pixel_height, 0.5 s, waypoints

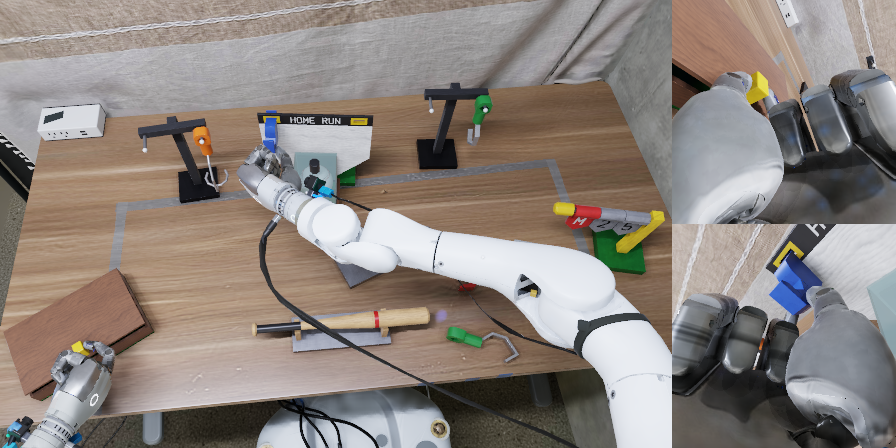R -127 817 599, 4 6 100, 100 -1 -4, 18, tips -46 -146 237, -44 -171 237, -21 -138 141, 0 -139 138, 20 -145 131. L -474 952 245, -57 26 78, 77 -15 62, 17, tips -49 148 233, -48 174 234, -21 140 139, 0 142 135, 20 148 127. Camera 1030, 0 88 47, 100 0 0

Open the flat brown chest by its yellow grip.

R270153204511499500524t495510503i497489503 L052321149465498480483i500500500
